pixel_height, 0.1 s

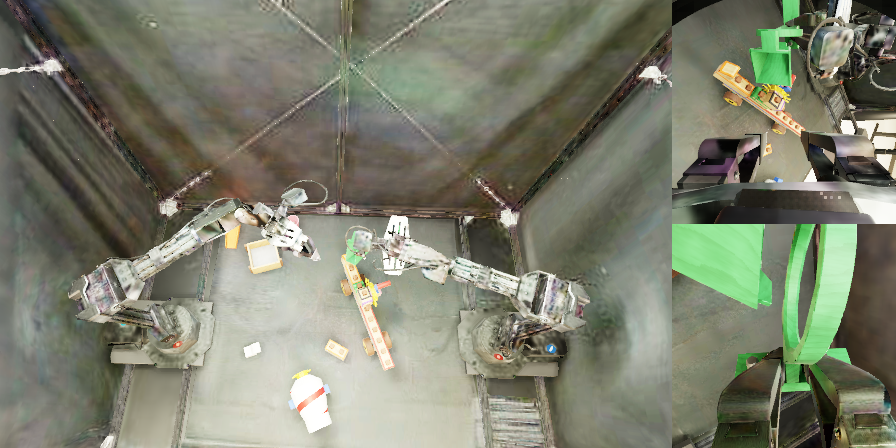R 168 1024 444, -4 88 48, 11 -47 88, 9. L -49 914 363, 68 72 -15, 58 -65 -49, 34. Camera 1244, 1 90 44, 100 -2 0

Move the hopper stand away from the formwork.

R404244206486519495491 L310254330500500500501
